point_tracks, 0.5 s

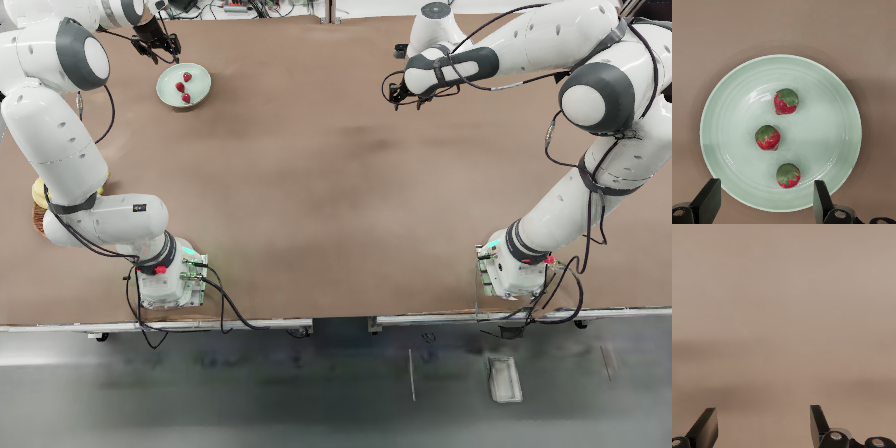R 229 -374 1188, -1 35 94, 100 -3 2, 63. L -568 -548 1247, 1 34 94, 100 -3 0, 64. Camera 1131, 0 -35 -94
0: (415.4, 80.4, 1.075)
1: (394.6, 107.6, 1.187)
2: (420.6, 106.9, 1.188)
10: (149.9, 31.5, 1.134)
11: (179.6, 60.6, 1.247)
12: (154.5, 61.4, 1.247)

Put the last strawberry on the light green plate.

0: (415.3, 80.4, 1.075)
1: (394.5, 107.6, 1.187)
2: (420.6, 106.9, 1.188)
10: (149.2, 32.7, 1.124)
11: (178.7, 62.3, 1.237)
12: (153.3, 62.9, 1.236)
